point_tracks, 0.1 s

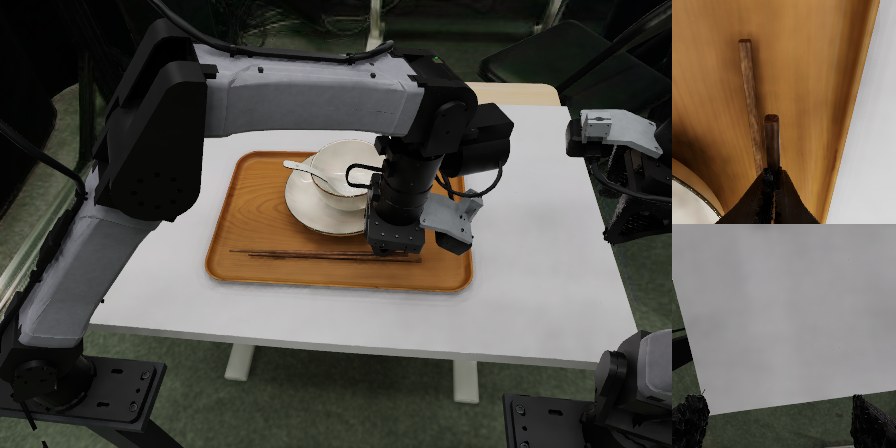R 310 -13 527, -23 60 77, 30 -70 64, 70. L 61 33 629, -12 60 79, -9 79 -61, 5. Camera 560, -6 -63 -78
0: (702.8, 131.3, 0.435)
1: (617.6, 241.5, 0.498)
2: (611.2, 186.0, 0.556)
10: (403.0, 189.4, 0.534)
11: (381.9, 256.6, 0.621)
12: (382.4, 241.4, 0.636)

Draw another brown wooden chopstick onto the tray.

0: (708.9, 122.0, 0.430)
1: (622.8, 232.8, 0.498)
2: (614.1, 173.6, 0.553)
10: (414.8, 197.0, 0.543)
11: (390.1, 261.4, 0.631)
12: (390.3, 249.2, 0.643)
